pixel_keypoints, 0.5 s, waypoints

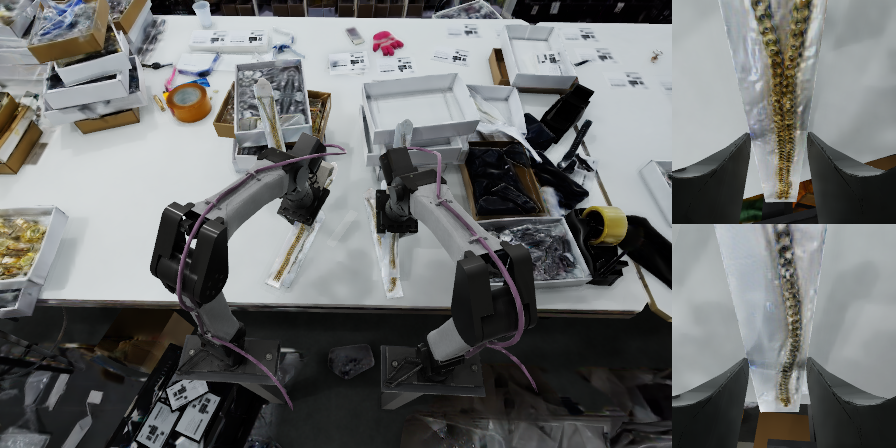R 134 20 886, -4 20 98, 100 2 3, 42. L -84 -3 903, 12 29 95, 90 38 -23, 42. Camera 878, 0 -51 -86

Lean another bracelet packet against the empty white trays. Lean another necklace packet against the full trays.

R580510478557493481577492480 L437472428462463445442459436
